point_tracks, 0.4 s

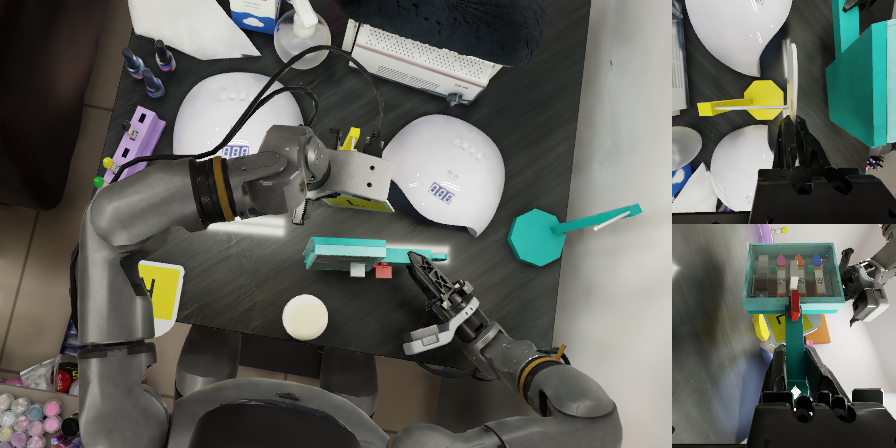R 106 50 787, -65 -75 9, 15 -25 -96, 18. L -5 -44 747, 24 17 96, -16 98 -13, 3. Camera 859, 11 -13 -99
0: (470.5, 326.5, 0.776)
1: (408.4, 262.3, 0.805)
2: (416.2, 257.1, 0.769)
10: (305.5, 166.2, 0.632)
11: (330.7, 199.2, 0.745)
12: (333.6, 182.3, 0.748)

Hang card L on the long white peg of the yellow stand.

0: (470.5, 326.4, 0.776)
1: (410.2, 261.0, 0.796)
2: (414.3, 258.3, 0.777)
10: (304.9, 164.3, 0.634)
11: (329.8, 197.3, 0.747)
12: (332.2, 182.6, 0.750)
